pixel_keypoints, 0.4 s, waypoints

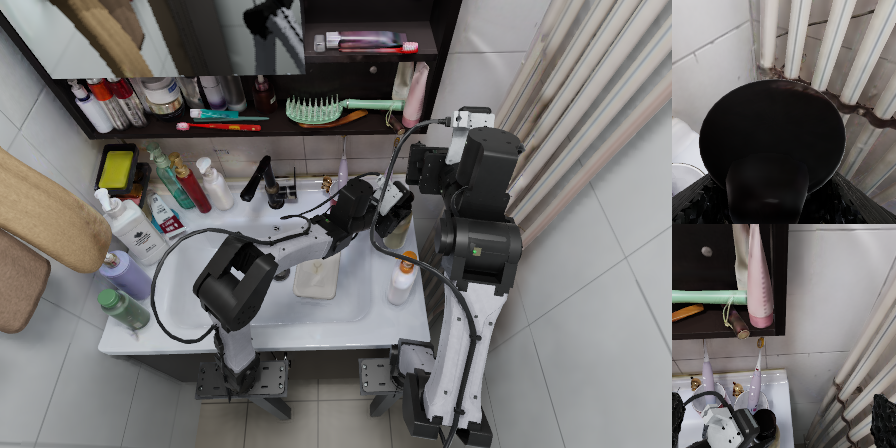R 183 -121 619, 7 -59 80, 100 6 -4, 94. L 160 -42 922, 79 -22 57, 53 72 -46, 44. Camera 946, -1 -53 -85

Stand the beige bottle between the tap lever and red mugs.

R625447500574388500646393500 L488511466522481501502467484
